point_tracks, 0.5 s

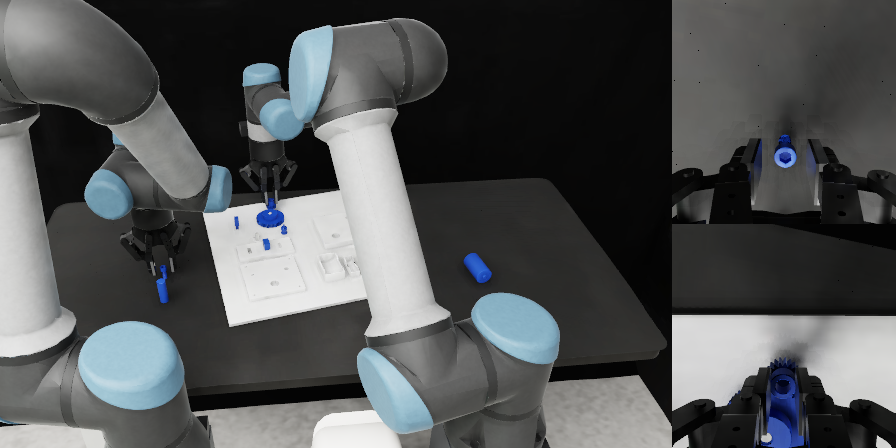R -150 -65 1442, 0 82 57, 96 -17 24, 14. L -345 80 1252, 0 82 57, 96 -17 24, 27. Camera 824, 0 -82 -58
0: (266.9, 148.8, 1.374)
1: (263.1, 196.8, 1.438)
2: (277.7, 194.4, 1.447)
10: (152.1, 214.1, 1.183)
11: (174.4, 262.1, 1.258)
12: (149.9, 266.4, 1.246)

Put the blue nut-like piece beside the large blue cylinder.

0: (281.2, 133.2, 1.335)
1: (279.6, 182.6, 1.402)
2: (288.4, 181.2, 1.406)
10: (165.2, 191.6, 1.169)
11: (187.1, 241.3, 1.244)
12: (162.4, 245.6, 1.232)
